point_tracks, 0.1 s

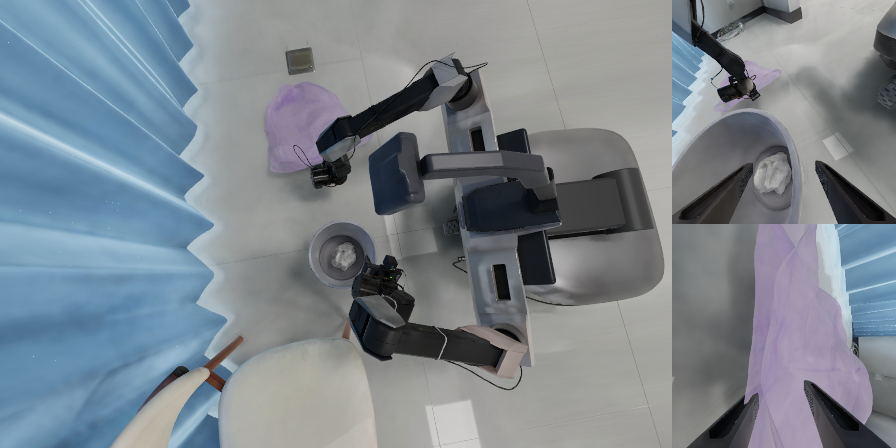R -43 -284 1301, -31 -61 73, -24 -70 -68, 38. L 127 114 1014, -9 -45 89, 94 24 22, 59. Camera 1298, 0 -15 -99
0: (334.3, 168.1, 1.213)
1: (327.1, 159.9, 1.321)
2: (323.4, 147.8, 1.281)
10: (384.8, 283.3, 0.907)
11: (387.4, 262.8, 1.022)
12: (364.6, 257.4, 1.005)

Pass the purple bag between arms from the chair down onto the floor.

0: (334.9, 168.3, 1.223)
1: (328.1, 160.7, 1.332)
2: (324.2, 148.3, 1.293)
10: (384.8, 283.3, 0.907)
11: (387.6, 262.8, 1.022)
12: (364.5, 257.3, 1.005)
